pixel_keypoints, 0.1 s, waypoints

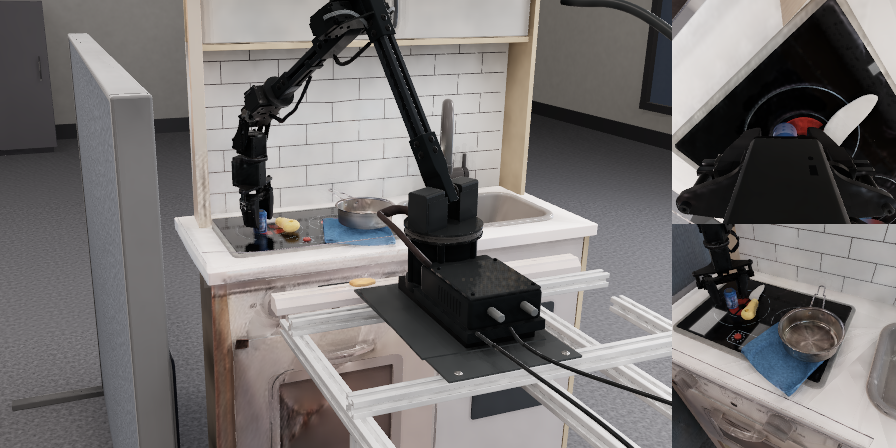R -124 -12 1228, 0 95 30, 35 -28 89, 35. Camera 454, 0 -95 -30

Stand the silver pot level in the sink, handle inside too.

R420368499413488494431472501
